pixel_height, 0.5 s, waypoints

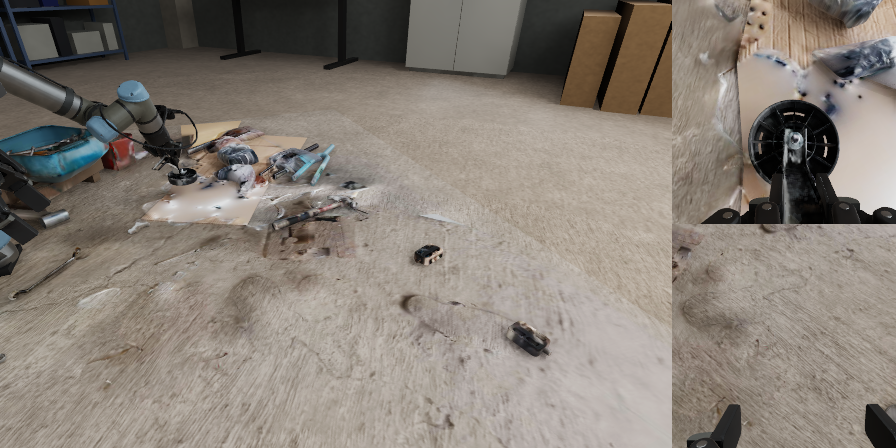R -383 264 456, 45 88 18, 40 -2 -92, 88. L -578 530 1355, 5 87 49, 100 0 -9, 27. Camera 688, 0 50 86, 100 0 0

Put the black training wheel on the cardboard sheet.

L174169125500500500473
